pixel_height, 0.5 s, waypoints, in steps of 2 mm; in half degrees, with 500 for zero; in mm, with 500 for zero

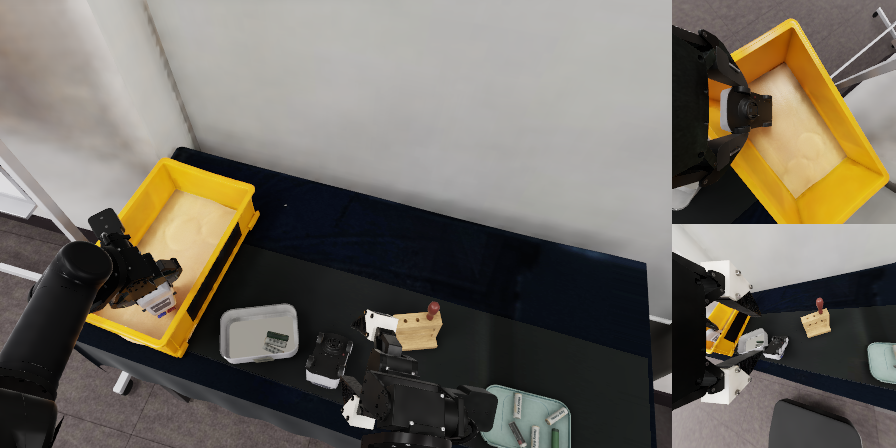R 27 830 261, -23 84 49, -24 44 -87, 83. L -390 942 424, -15 97 21, 82 0 58, 76. Camera 1058, 0 84 53, 100 0 0

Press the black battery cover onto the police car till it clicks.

R351351114 L156295051500500500460
